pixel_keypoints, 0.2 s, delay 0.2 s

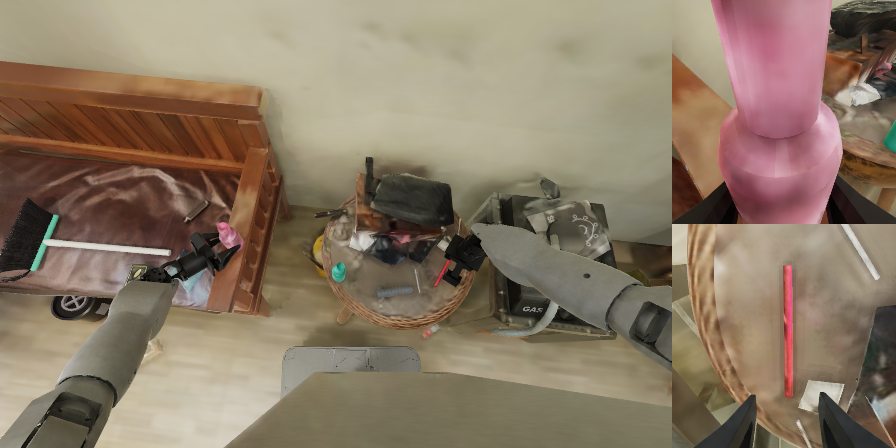R 370 113 1023, 0 37 93, -83 -52 21, 39. L -293 48 931, 72 -48 50, 65 71 -27, 50. Base. Head 0 68. Camera 1115, 0 -37 -93

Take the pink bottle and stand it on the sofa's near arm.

R633536501628563500608545501 L356560500402538501390514499 B500500500
